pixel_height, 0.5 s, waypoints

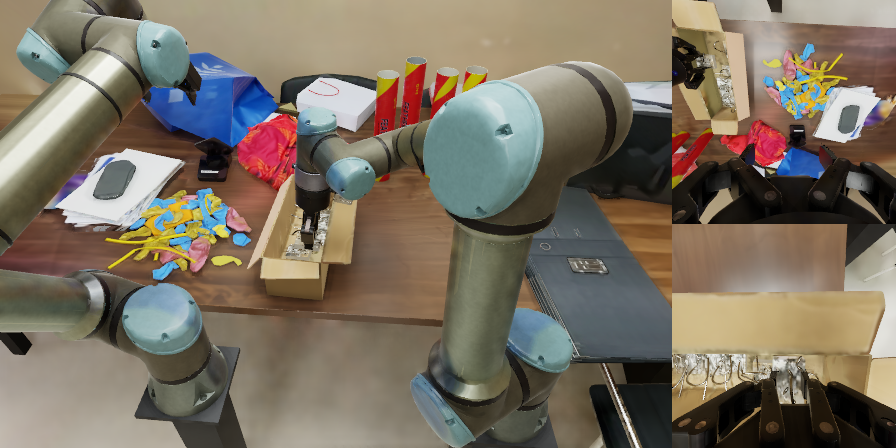R -64 713 749, -9 100 1, -12 -1 -99, 31. L -330 398 827, 2 88 48, -100 -1 6, 87. Camera 822, 0 66 75, 100 0 0

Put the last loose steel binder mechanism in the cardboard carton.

R311250075500500500469 L172099423500500500501
